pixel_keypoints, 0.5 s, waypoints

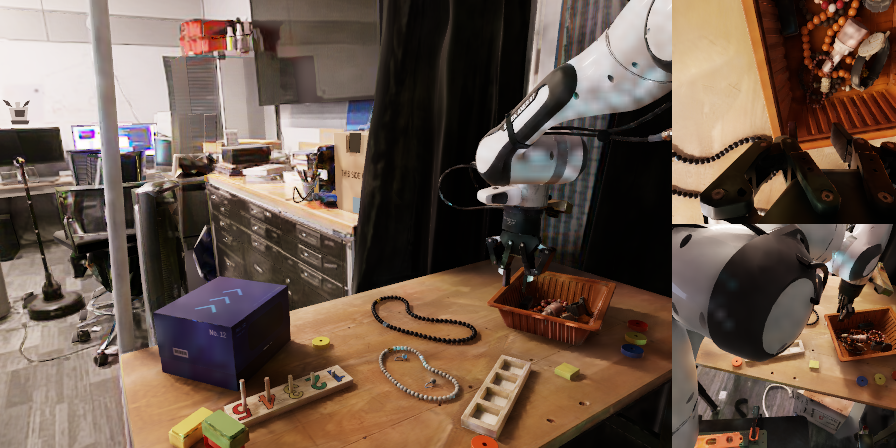R 378 125 928, 1 97 22, 67 16 -73, 34. Camera 466, -3 -97 -25

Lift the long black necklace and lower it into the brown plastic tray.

R650520460634598467660611461
